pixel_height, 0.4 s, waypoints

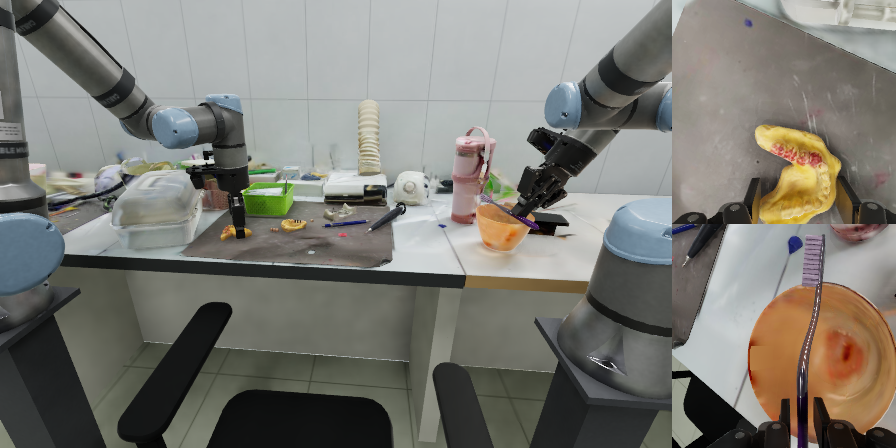R 408 277 712, -52 85 1, 82 49 30, 20. L -245 365 802, 0 100 1, -32 -1 95, 56. Camera 377, 0 40 92, 100 0 0

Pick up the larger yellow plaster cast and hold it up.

R523207110499500500499 L239230012500499500510
